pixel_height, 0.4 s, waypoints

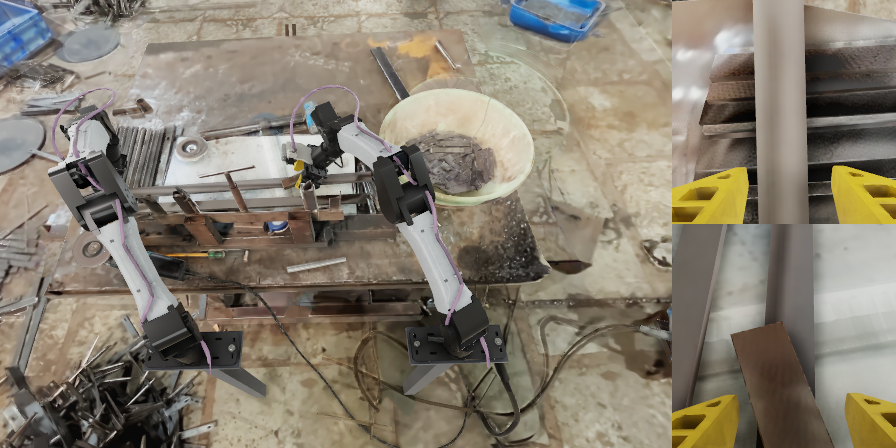R -125 808 647, -68 73 -4, -12 -6 99, 55. L -643 796 614, -43 90 -3, -6 1 100, 44. Camera 849, -2 85 52, 100 3 0

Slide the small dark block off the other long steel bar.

R299177039500500500460 L111186053500500500501
